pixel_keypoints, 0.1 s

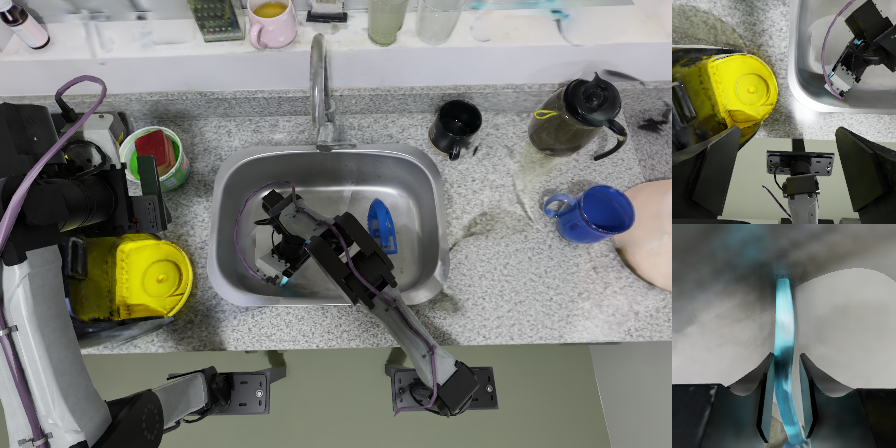R -112 108 1001, -24 70 68, -83 -51 24, 22. L -302 -12 564, -2 -17 99, 100 -5 1, 87. Camera 1001, -1 -32 -95

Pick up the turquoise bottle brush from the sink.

R465503441455550452450541448 L250511500
